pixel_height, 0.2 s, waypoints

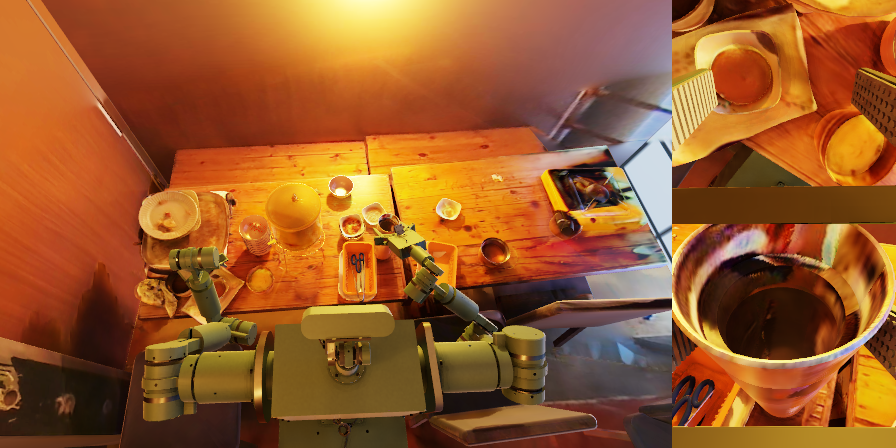R 177 1177 656, -28 61 74, 93 0 36, 85. L -440 1224 489, -3 96 27, 73 -16 66, 85. Camera 1366, 0 87 49, 100 1 0

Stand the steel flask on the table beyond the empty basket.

R386226190499500499490
